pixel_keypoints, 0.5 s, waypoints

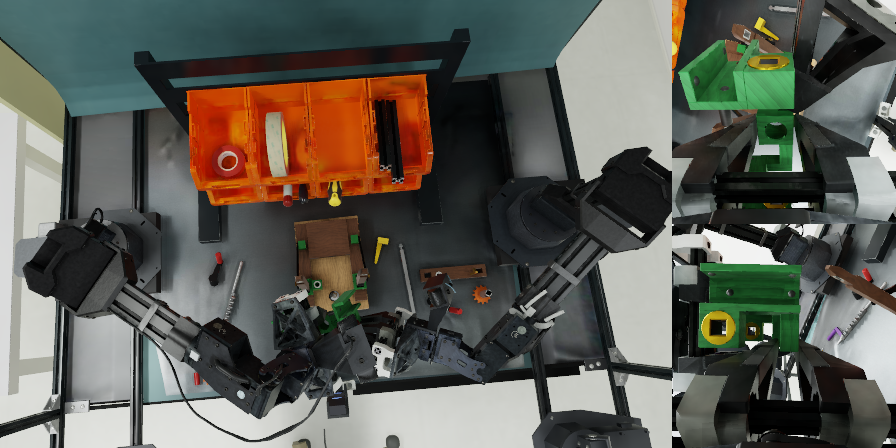R 18 165 731, -93 -21 30, 34 -19 92, 12. L -16 160 734, 35 -20 92, 36 93 7, 28. Camera 1043, 0 -22 -98

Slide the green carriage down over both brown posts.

R583687504509658512513650497 L455704487494678489482626488
